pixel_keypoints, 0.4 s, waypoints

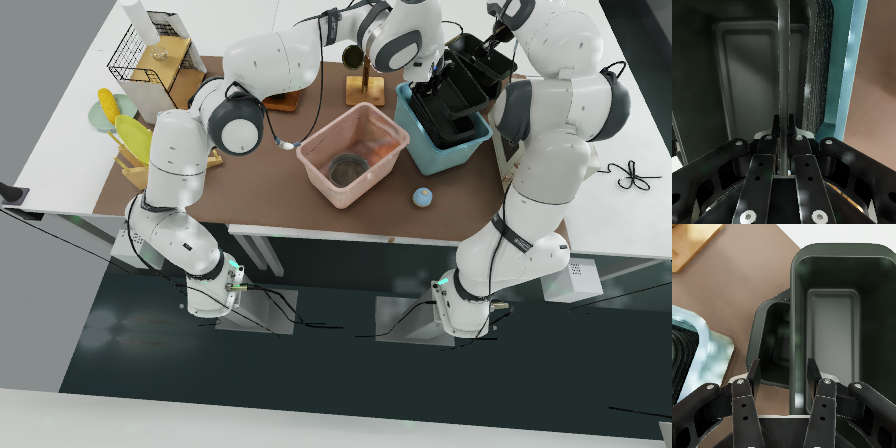R 491 -579 1080, -23 15 96, 76 -59 28, 47. L 295 -400 938, 38 20 90, -85 47 25, 8. Camera 951, 1 -42 -91

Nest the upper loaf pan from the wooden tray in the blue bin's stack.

R666213498633259497647244500 L594255497597300494602294497
